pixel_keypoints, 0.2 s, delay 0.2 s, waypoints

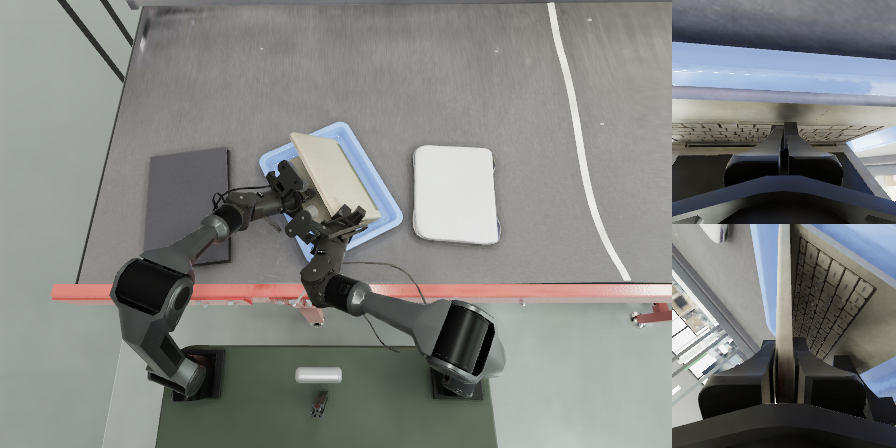R 15 -24 834, 20 -59 78, -61 55 57, 12. L -68 -76 934, 60 -22 77, -60 -76 25, 0. Camera 897, -1 -34 -94

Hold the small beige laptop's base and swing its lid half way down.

R494535494507479496500488492 L438466499470449499474458499
